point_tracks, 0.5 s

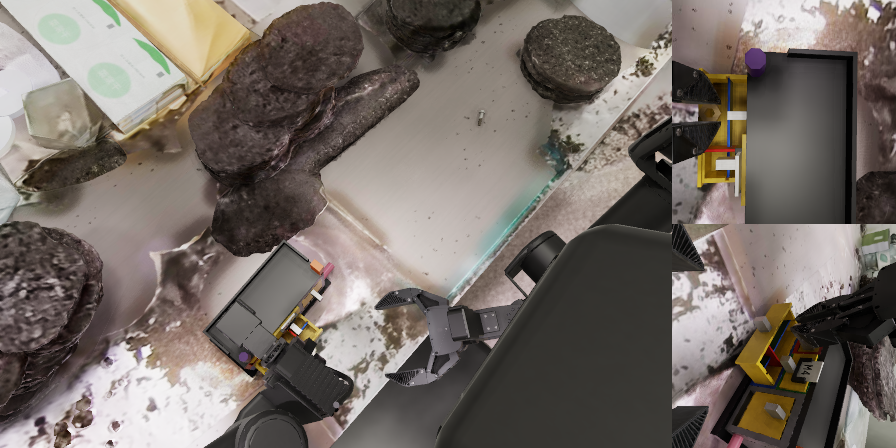R 62 199 859, -89 25 39, -13 -94 31, 108. L -83 225 824, -19 16 97, 62 -74 25, 18. Camera 946, 0 -31 -95
0: (439.5, 327.5, 0.812)
1: (378.1, 378.1, 0.839)
2: (366.4, 302.7, 0.879)
10: (293.7, 368.5, 0.708)
11: (293.2, 350.7, 0.829)
12: (278.3, 369.3, 0.819)

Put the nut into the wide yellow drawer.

0: (439.5, 327.6, 0.812)
1: (378.0, 378.0, 0.839)
2: (366.4, 302.9, 0.879)
10: (290.6, 363.5, 0.720)
11: (287.2, 351.0, 0.838)
12: (279.4, 360.7, 0.833)
